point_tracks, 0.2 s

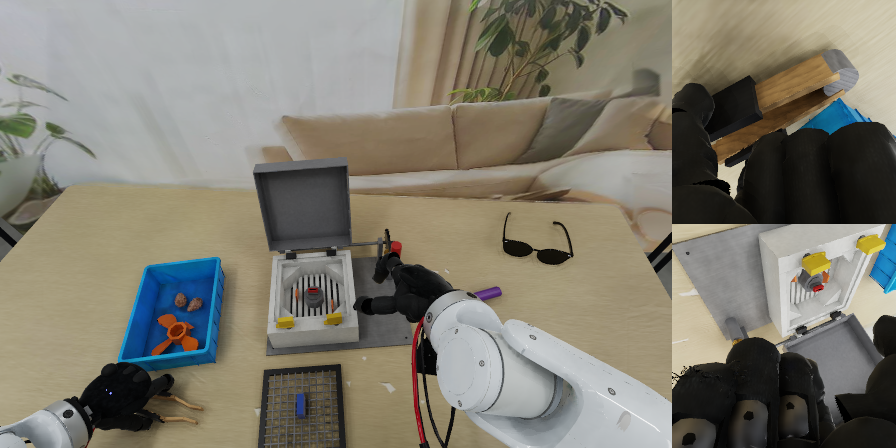R 66 115 583, -77 23 59, -45 47 -76, 50, tips -30 -98 224, -21 -171 201, -1 -115 125, 6 -114 112, 16 -123 108. L -343 336 679, 30 68 67, 18 -73 66, 40, tips -15 118 210, 0 166 196, 0 121 121, 2 119 99, 18 123 95. Camera 721, -5 -67 -74
0: (448.7, 286.3, 0.511)
1: (384.5, 282.6, 0.609)
2: (368.7, 309.9, 0.556)
3: (-0.030, -0.098, 0.224)
4: (-0.021, -0.171, 0.201)
5: (-0.001, -0.115, 0.125)
6: (0.006, -0.114, 0.112)
7: (0.016, -0.123, 0.108)
10: (105.3, 378.8, 0.598)
11: (160.1, 387.5, 0.699)
12: (143.5, 421.7, 0.659)
13: (-0.015, 0.118, 0.210)
14: (0.000, 0.166, 0.196)
15: (0.000, 0.121, 0.121)
16: (0.002, 0.119, 0.099)
17: (0.018, 0.123, 0.095)

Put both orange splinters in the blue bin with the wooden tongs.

0: (448.7, 286.2, 0.511)
1: (384.9, 281.9, 0.611)
2: (368.2, 310.6, 0.554)
4: (-0.020, -0.170, 0.201)
10: (105.3, 378.9, 0.598)
11: (160.0, 387.6, 0.698)
12: (143.6, 421.6, 0.659)
